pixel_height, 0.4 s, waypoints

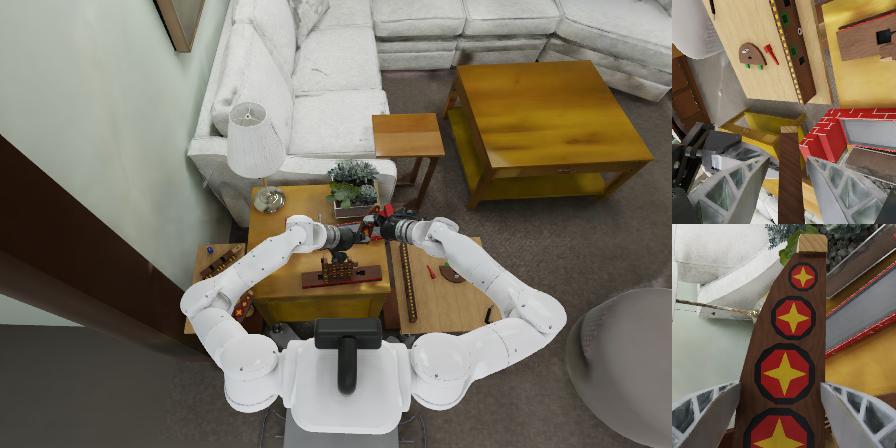R 103 1084 606, -64 60 48, 59 78 -19, 58. L 79 1085 559, 67 68 29, -74 62 25, 27. Camera 1389, -1 87 50, 100 1 0

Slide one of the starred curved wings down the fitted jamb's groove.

R369227306500500500459 L364239296499499499495
